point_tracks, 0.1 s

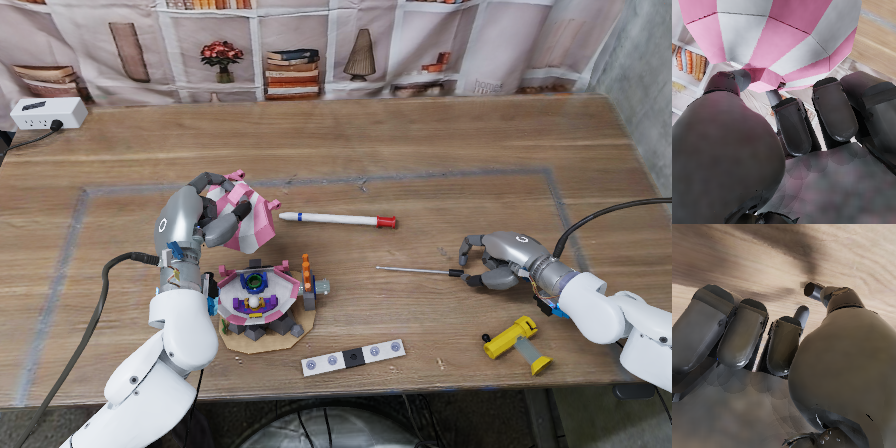R 245 87 972, -45 44 77, -7 85 -53, 20, tips -46 -149 232, -44 -176 231, -14 -138 140, 5 -143 133, 21 -150 124. L -157 -48 815, 56 -22 80, -76 -53 38, 18, tips -63 154 218, -63 183 219, -32 150 130, -10 154 129, 2 168 110. Camera 875, 0 -57 -82
0: (508.5, 243.5, 0.879)
1: (463.1, 260.2, 0.982)
2: (464.5, 278.9, 0.961)
3: (-0.046, -0.149, 0.232)
4: (-0.044, -0.176, 0.231)
5: (-0.014, -0.138, 0.140)
6: (0.005, -0.143, 0.133)
7: (0.021, -0.150, 0.124)
10: (178.3, 209.5, 0.719)
11: (230.2, 188.5, 0.823)
12: (246.5, 200.6, 0.808)
13: (-0.063, 0.154, 0.218)
14: (-0.063, 0.183, 0.219)
15: (-0.032, 0.150, 0.130)
16: (-0.010, 0.154, 0.129)
17: (0.002, 0.168, 0.110)

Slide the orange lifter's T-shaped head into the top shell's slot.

0: (520.9, 241.5, 0.855)
1: (477.6, 255.9, 0.964)
2: (478.2, 276.6, 0.944)
3: (-0.045, -0.149, 0.231)
10: (178.3, 209.5, 0.719)
11: (231.7, 189.6, 0.821)
12: (244.9, 199.3, 0.809)
13: (-0.063, 0.154, 0.219)
